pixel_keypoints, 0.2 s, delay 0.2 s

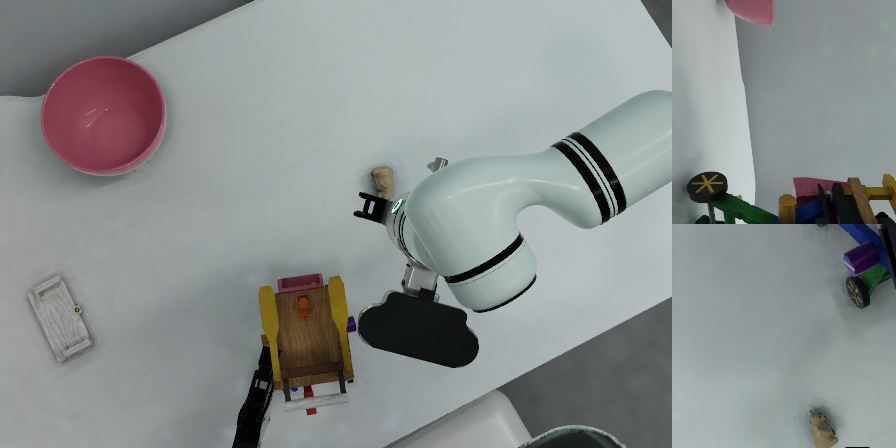R 58 -13 834, -10 -8 99, -96 -26 -12, 0. L -67 140 812, 26 -94 23, 1 -23 -97, 34. Camera 949, 0 -23 -97

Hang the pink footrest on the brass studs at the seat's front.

R577495500 L400885496407721516410723476
